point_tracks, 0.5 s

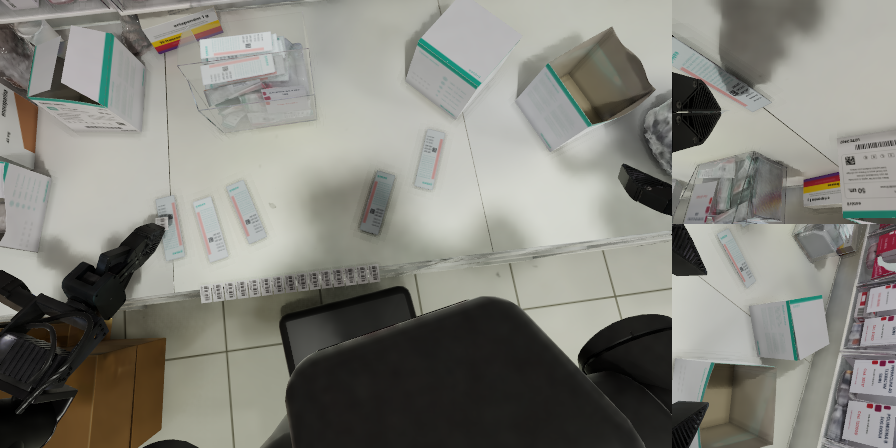R 434 -114 525, -47 -55 69, 81 -57 10, 103. L -322 13 646, 31 -66 68, 21 -65 -73, 0. Camera 695, 0 -19 -98
0: (740.2, 185.0, 0.442)
1: (605.6, 168.9, 0.519)
2: (668.6, 121.7, 0.531)
10: (103.5, 283.8, 0.564)
11: (153.3, 227.8, 0.639)
12: (155.0, 235.0, 0.653)

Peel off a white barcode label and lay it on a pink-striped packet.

10: (107.6, 283.2, 0.575)
11: (155.9, 228.0, 0.649)
12: (157.6, 235.0, 0.664)
